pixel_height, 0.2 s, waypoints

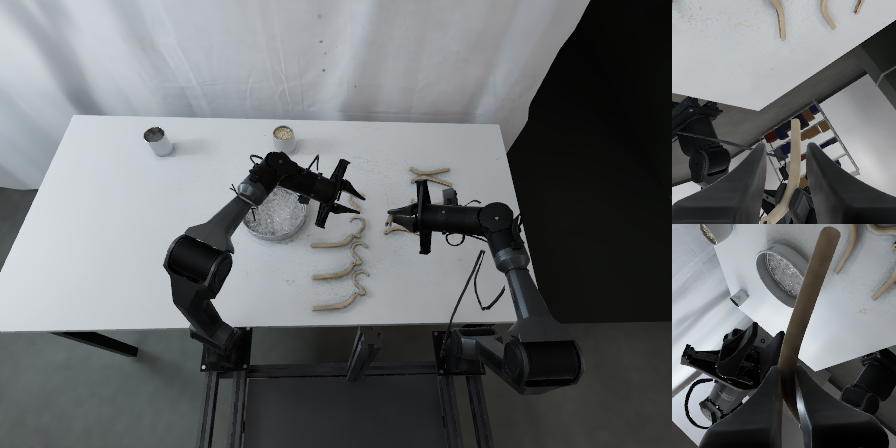R 142 735 410, -80 50 33, 12 68 -72, 12. L 57 767 458, 83 56 -5, 36 -46 81, 27. Camera 1021, 1 89 47, 100 -1 0

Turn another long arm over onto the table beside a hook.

R382203348528494519488 L361198317499489468501
